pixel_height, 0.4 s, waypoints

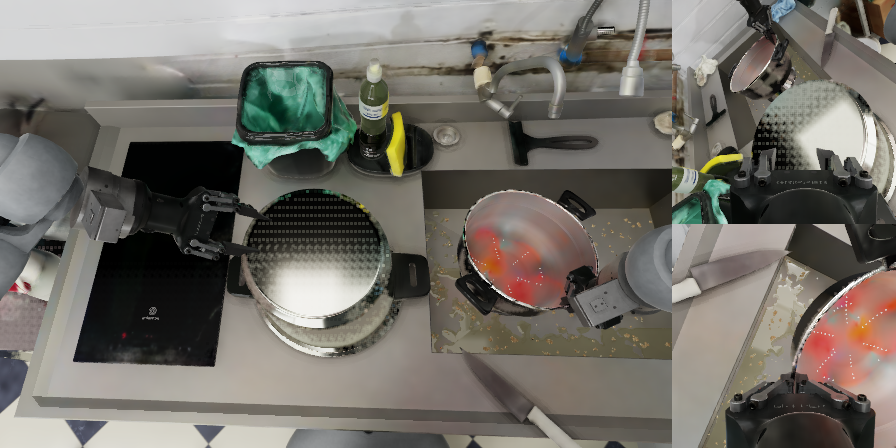R 337 759 170, -1 99 11, -38 -10 92, 3. L -158 600 250, 72 69 6, -40 49 -78, 50. Camera 858, -6 91 40, 100 7 0

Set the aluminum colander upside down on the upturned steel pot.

R562317174476534527497 L338240278528523500501
